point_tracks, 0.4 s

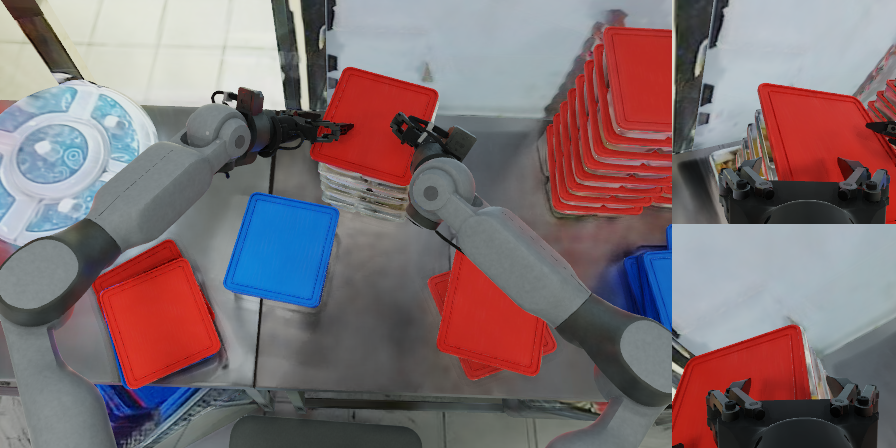R 163 -193 1140, 0 -48 88, 87 43 23, 87. L -3 -202 1147, 65 -24 72, 75 32 -57, 87. Camera 1261, 0 -41 -91
0: (427.9, 147.1, 1.034)
1: (396.2, 111.8, 1.127)
2: (442.1, 137.5, 1.152)
10: (291.3, 128.3, 1.060)
11: (355.6, 127.3, 1.116)
12: (314.7, 115.1, 1.177)

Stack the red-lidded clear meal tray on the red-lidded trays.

0: (426.4, 137.4, 1.046)
1: (396.7, 100.6, 1.136)
2: (438.4, 132.1, 1.167)
10: (282.2, 131.2, 1.062)
11: (350.1, 135.5, 1.105)
12: (314.1, 122.4, 1.177)
